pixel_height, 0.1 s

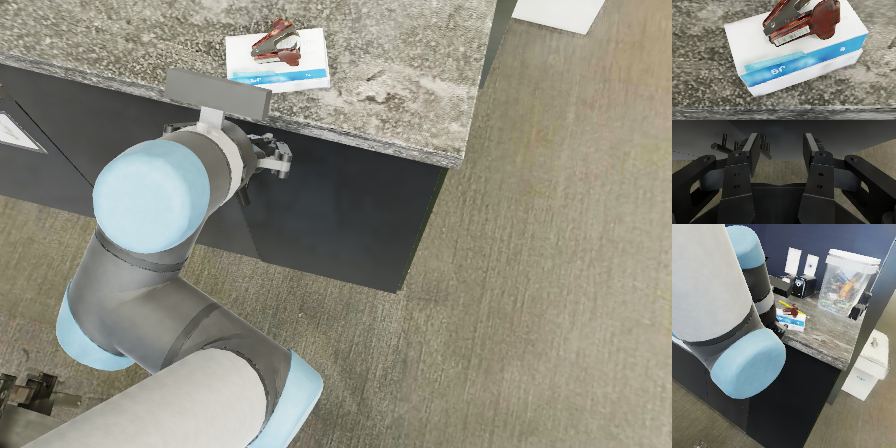R -102 692 336, 12 82 56, 97 3 -24, 39. Camera 1075, 0 95 32, 100 0 0

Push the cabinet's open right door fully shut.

R231126432501500497541
